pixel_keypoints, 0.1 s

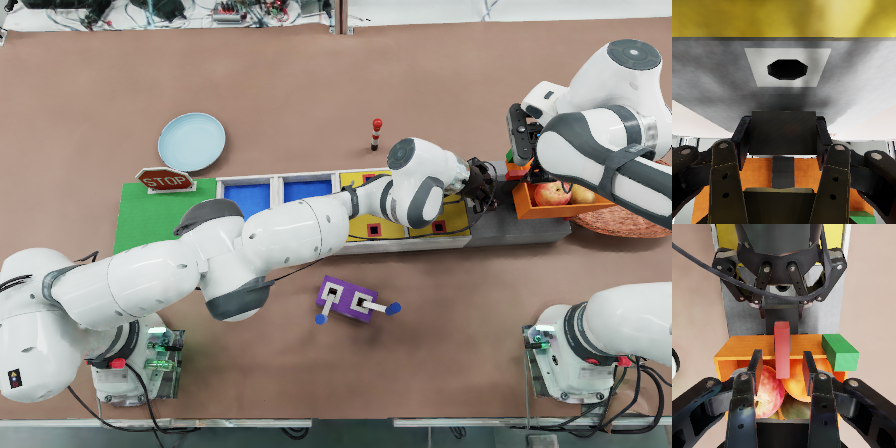R 421 -121 884, 3 33 94, -4 -94 33, 38. L 398 -78 995, 77 19 61, -5 -94 35, 51. Camera 1036, -2 -34 -94

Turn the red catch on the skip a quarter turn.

R707379520686441514680403518 L632437499659446491660463506
